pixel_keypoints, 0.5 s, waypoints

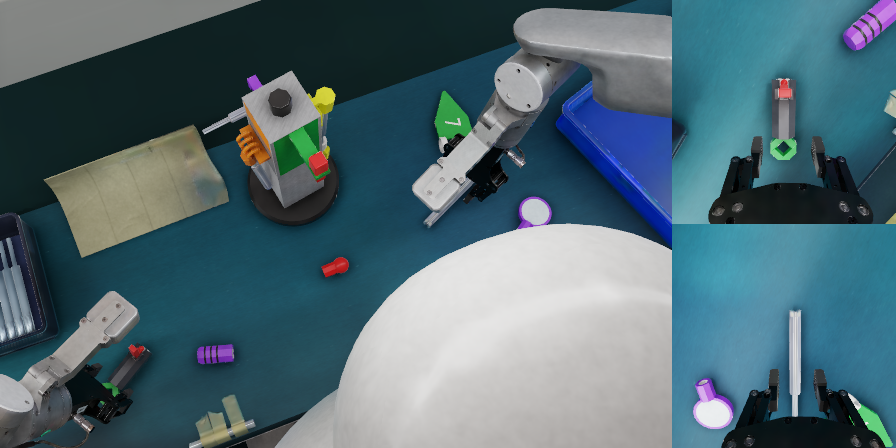R 170 -54 1029, -18 44 88, -71 -68 19, 32. L -288 202 957, 16 5 99, 80 58 -16, 45. Camera 1034, 0 -27 -96

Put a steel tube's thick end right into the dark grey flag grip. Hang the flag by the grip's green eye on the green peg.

R646396540630481536601441536 L242749550306755544267707545
